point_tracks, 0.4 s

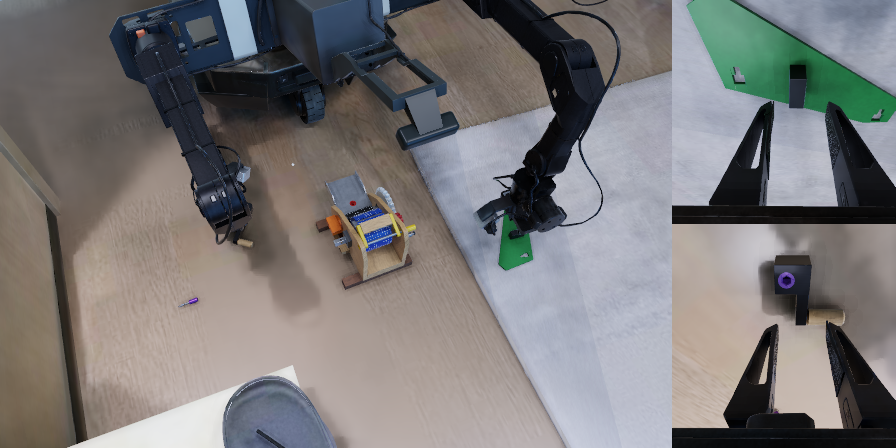R -236 -6 1237, 3 42 91, 96 24 -15, 34. L 414 3 1233, 15 47 87, -28 -82 50, 33. Camera 1129, 0 -52 -86
0: (222.4, 197.2, 1.128)
1: (223.3, 218.4, 1.241)
2: (244.9, 224.1, 1.233)
10: (523.2, 198.4, 1.128)
11: (510.1, 215.9, 1.246)
12: (520.2, 234.7, 1.219)

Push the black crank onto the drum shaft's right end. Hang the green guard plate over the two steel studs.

0: (222.4, 197.3, 1.128)
1: (223.2, 218.5, 1.241)
2: (244.9, 224.1, 1.233)
10: (525.3, 197.8, 1.127)
11: (512.4, 215.5, 1.244)
12: (522.6, 234.2, 1.218)
